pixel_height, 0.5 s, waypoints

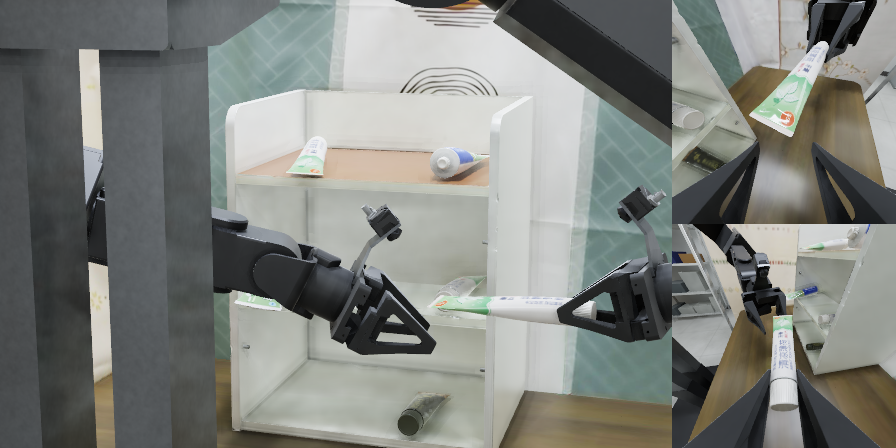R 236 311 1109, -85 30 43, 45 0 89, 27. L 88 351 1158, 89 45 3, 3 2 -100, 58. Camera 532, 0 20 98, 100 0 0

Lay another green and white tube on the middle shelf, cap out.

R476279239502568502473 L360338169498420500517
